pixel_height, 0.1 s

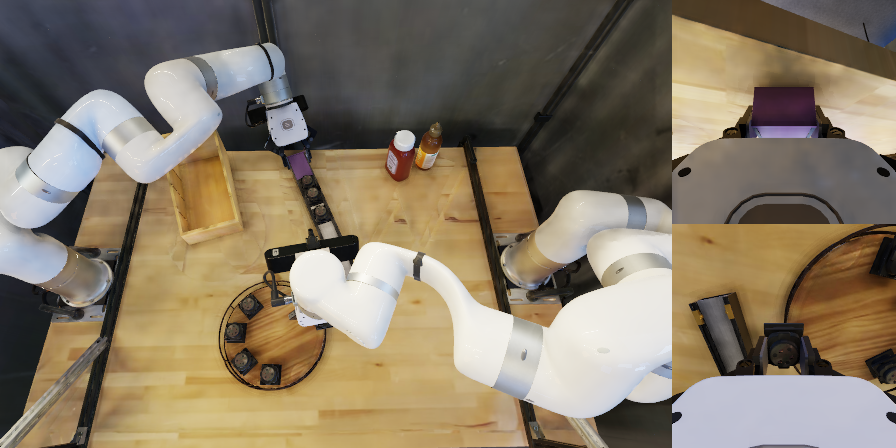R -30 776 158, 0 100 1, -98 0 -19, 32. L -113 862 606, 25 74 -62, 93 0 37, 54. Camera 890, -1 90 43, 100 1 0

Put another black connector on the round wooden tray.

R296301112500510500468 L298162027500500500458
